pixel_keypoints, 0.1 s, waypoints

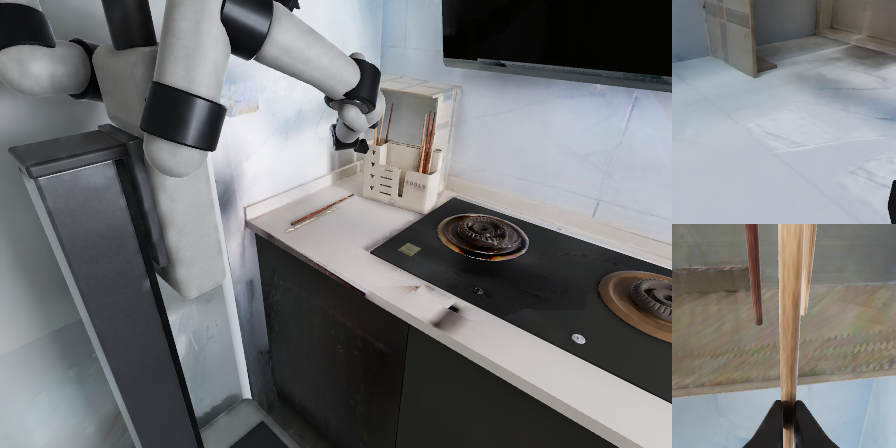R 113 -337 1143, 57 -47 67, -82 -26 51, 4. L -114 -467 933, 54 24 80, -43 90 2, 89. Camera 557, -1 -87 -49

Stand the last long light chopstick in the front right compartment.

R516354512541335513536334509 L415149500
